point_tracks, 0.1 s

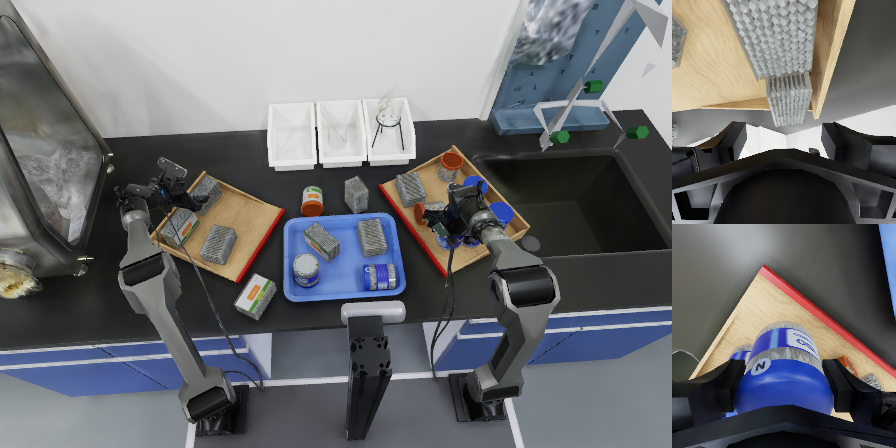R 307 25 1081, 12 35 93, -91 -34 25, 70. L -413 -92 1161, 30 -18 94, -87 -46 19, 73. Camera 1032, -1 -55 -83
0: (458.4, 217.1, 0.969)
1: (468.0, 239.2, 1.069)
2: (434.9, 227.6, 1.092)
10: (162.4, 196.5, 1.048)
11: (178.8, 184.6, 1.169)
12: (204.8, 199.1, 1.152)

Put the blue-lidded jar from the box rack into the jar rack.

0: (458.4, 217.0, 0.969)
1: (464.9, 238.1, 1.072)
2: (437.9, 228.6, 1.090)
10: (160.3, 197.6, 1.053)
11: (180.0, 185.5, 1.174)
12: (204.9, 197.8, 1.149)
